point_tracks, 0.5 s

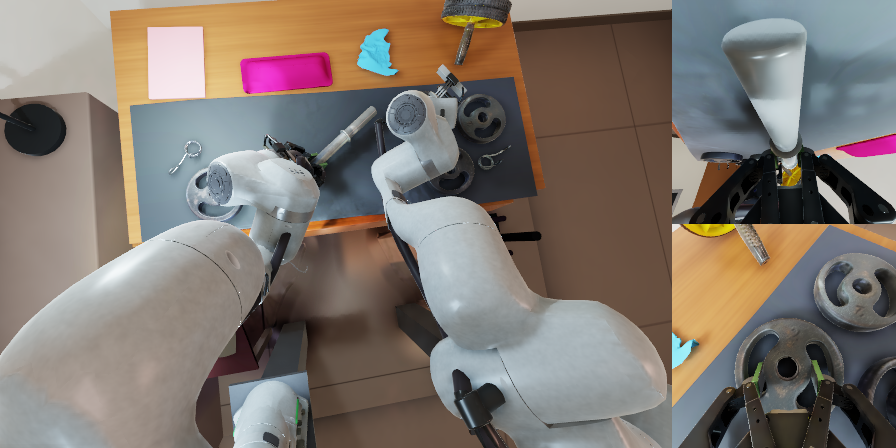R 250 -311 774, 37 -34 86, 71 71 -2, 68. L -50 -165 717, 39 -29 87, -66 -75 5, 28. Camera 737, 7 -8 -99
0: (418.0, 116.5, 0.671)
1: (411.4, 106.2, 0.775)
2: (433.1, 127.4, 0.773)
10: (293.8, 167.2, 0.612)
11: (311.7, 155.8, 0.718)
12: (323.5, 169.1, 0.716)

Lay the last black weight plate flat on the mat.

0: (418.7, 115.6, 0.665)
1: (410.0, 103.5, 0.770)
2: (435.6, 128.6, 0.768)
10: (291.2, 168.5, 0.617)
11: (311.3, 159.6, 0.722)
12: (316.5, 165.1, 0.722)
